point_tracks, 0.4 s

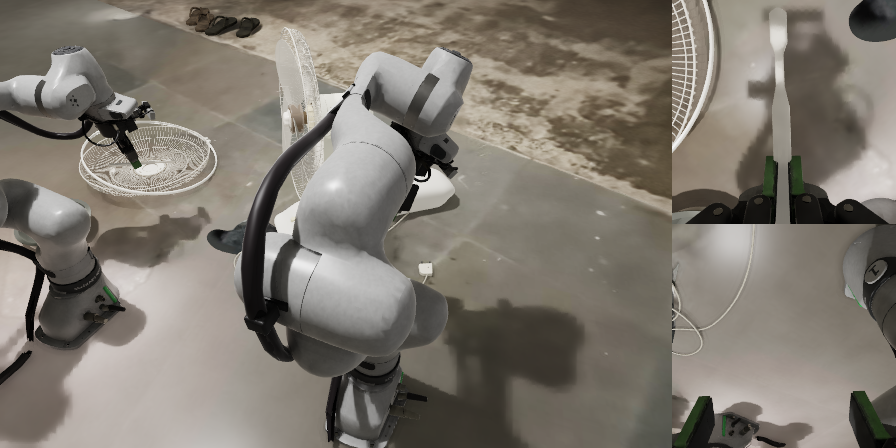R 96 -38 971, -33 76 56, 30 65 -70, 90. L -581 -177 1286, 13 67 73, 59 54 -60, 11. Camera 1008, 0 -73 -68
0: (402.6, 160.9, 0.904)
1: (370.9, 191.7, 1.010)
2: (389.3, 223.2, 0.933)
10: (114.9, 128.6, 1.198)
11: (137.2, 165.3, 1.277)
12: (133.8, 160.3, 1.295)

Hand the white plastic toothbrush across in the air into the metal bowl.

0: (402.4, 160.9, 0.904)
1: (370.6, 191.7, 1.010)
2: (389.2, 223.2, 0.933)
10: (84.2, 132.1, 1.254)
11: (105.0, 166.8, 1.335)
12: (103.1, 163.7, 1.347)
